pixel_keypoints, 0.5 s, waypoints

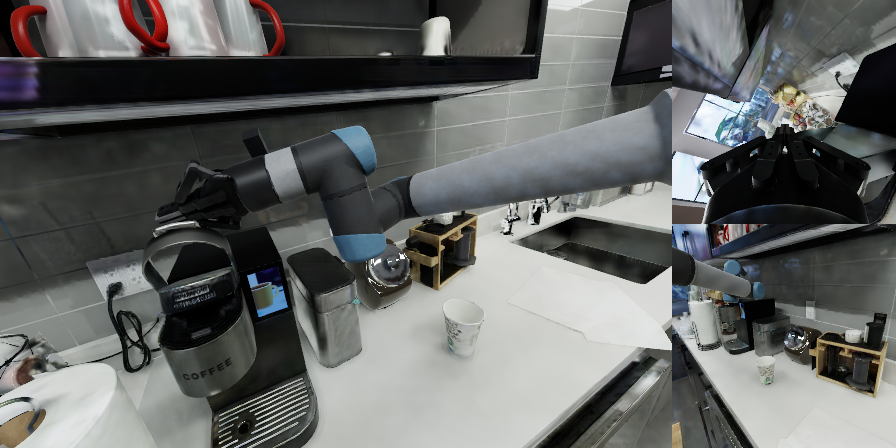R -237 -14 357, -94 33 -4, 18 61 77, 1. Camera 702, -12 -93 -34

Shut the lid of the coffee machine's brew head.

R417452457331488461340500453
